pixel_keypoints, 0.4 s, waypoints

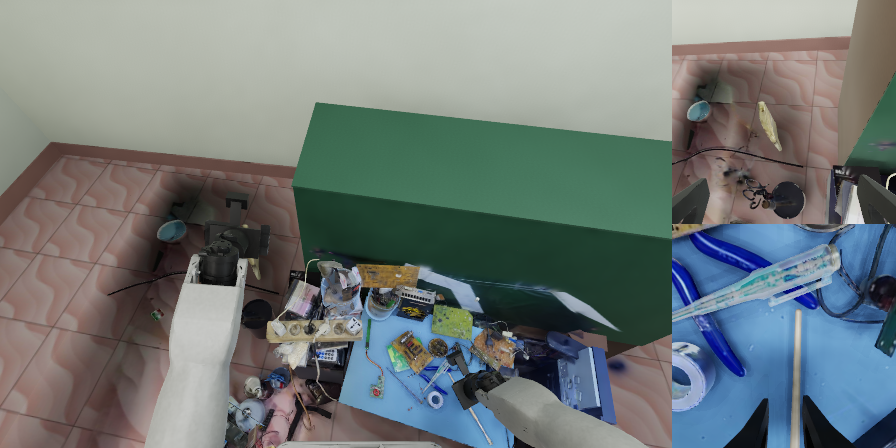R 375 498 997, -6 45 89, 91 -34 23, 21. L -219 13 780, -7 -28 96, 99 12 11, 89. Base. Camera 1149, -1 -57 -82

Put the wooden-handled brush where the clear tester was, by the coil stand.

R651751409623752422637740424 B500500500
